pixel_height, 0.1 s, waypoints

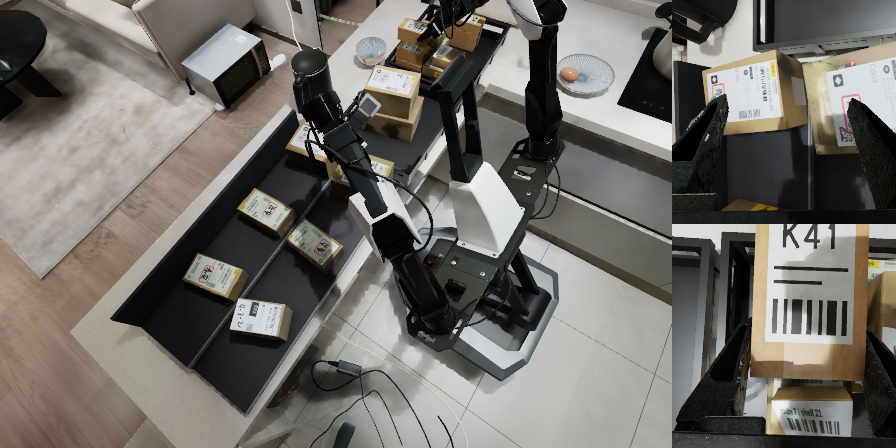R 218 772 1055, -55 75 36, 55 0 84, 56. L -43 651 553, 4 70 71, 72 48 -51, 71. Camera 929, -10 90 42, 99 11 0

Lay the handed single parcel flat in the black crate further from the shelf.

R424039137502499501458 L347133278499500500501
